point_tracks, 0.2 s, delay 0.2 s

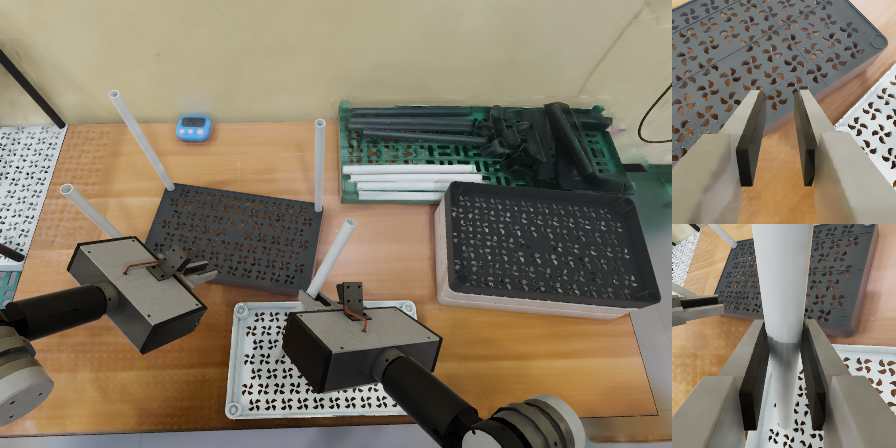R -32 99 543, -52 -27 81, 83 7 55, 13. L -202 72 623, 40 -9 91, 75 61 -27, 13. Camera 718, 5 -44 -90
0: (363.2, 343.4, 0.445)
1: (301.0, 298.3, 0.534)
2: (322.5, 297.6, 0.552)
10: (138.4, 289.4, 0.514)
11: (211.7, 278.1, 0.619)
12: (197.3, 264.3, 0.628)

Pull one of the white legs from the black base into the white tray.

0: (359.9, 366.0, 0.432)
1: (311.6, 324.9, 0.537)
2: (322.8, 331.8, 0.545)
10: (47.3, 331.2, 0.480)
11: (151.7, 312.2, 0.572)
12: (131.7, 284.7, 0.587)
